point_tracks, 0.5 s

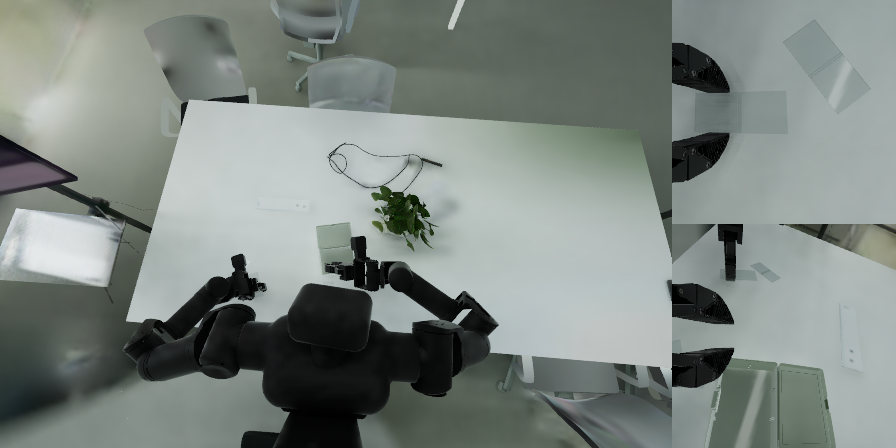R -22 165 1169, -58 -1 82, 82 -6 58, 27. L -347 293 1300, 0 30 95, 95 -30 10, 46. Camera 1360, 0 -31 -95
0: (349.0, 270.3, 1.071)
1: (325.3, 266.8, 1.155)
2: (335.2, 265.2, 1.182)
10: (249.0, 288.1, 1.186)
11: (264.0, 288.4, 1.303)
12: (249.4, 293.3, 1.297)

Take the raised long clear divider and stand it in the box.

0: (336.0, 262.5, 1.088)
1: (313.4, 260.0, 1.171)
2: (323.0, 258.2, 1.198)
10: (254.9, 281.6, 1.146)
11: (276.6, 279.8, 1.251)
12: (265.6, 284.1, 1.264)
